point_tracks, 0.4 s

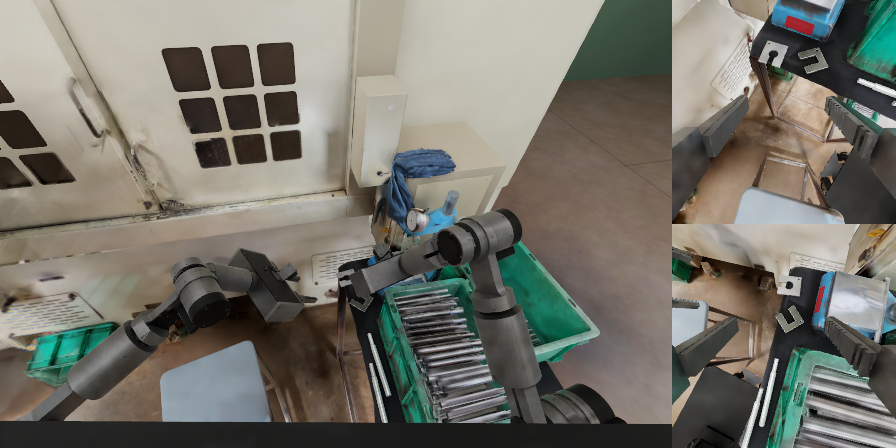R 81 116 696, -23 29 93, 90 -31 32, 71. L -75 153 749, 49 25 83, 61 58 -54, 64. Base. Camera 773, 2 -69 -72
0: (395.3, 268.8, 0.584)
1: (354.7, 285.2, 0.681)
2: (390.7, 270.0, 0.710)
10: (269.8, 284.5, 0.650)
11: (314.2, 302.1, 0.727)
12: (294.3, 277.3, 0.772)
base: (0.000, 0.000, 0.000)

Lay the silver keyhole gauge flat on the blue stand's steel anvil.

0: (375.2, 267.8, 0.667)
1: (342.6, 280.7, 0.767)
2: (376.3, 269.3, 0.792)
10: (269.8, 284.5, 0.650)
11: (314.1, 301.9, 0.727)
12: (294.3, 277.4, 0.772)
